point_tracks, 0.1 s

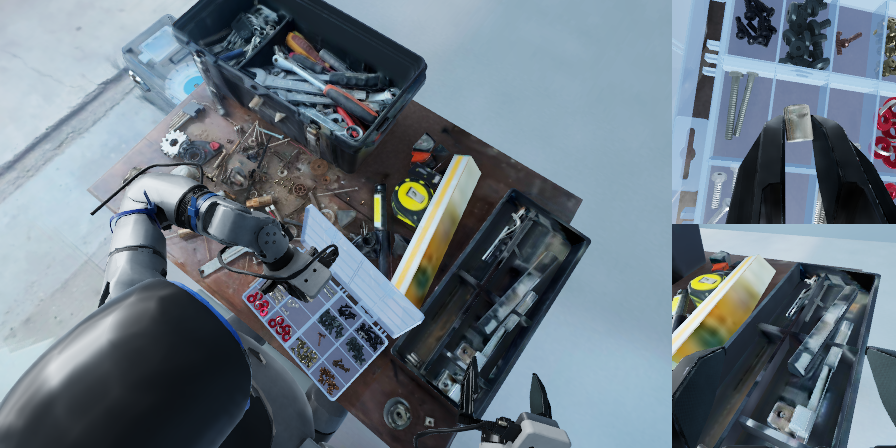R 234 207 497, 25 -79 56, 96 27 -5, 82. L -50 125 632, 37 67 64, -61 70 -38, 13. Camera 680, 0 -32 -95
0: (506.5, 475.9, 0.430)
1: (468.7, 363.0, 0.499)
2: (540.9, 383.9, 0.494)
10: (275.0, 252.2, 0.556)
11: (301.8, 302.1, 0.626)
12: (313.9, 287.4, 0.638)

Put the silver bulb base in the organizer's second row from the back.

0: (506.5, 475.9, 0.429)
1: (468.6, 363.0, 0.499)
2: (540.8, 383.8, 0.494)
10: (275.9, 253.7, 0.561)
11: (304.5, 300.3, 0.633)
12: (311.7, 291.7, 0.641)
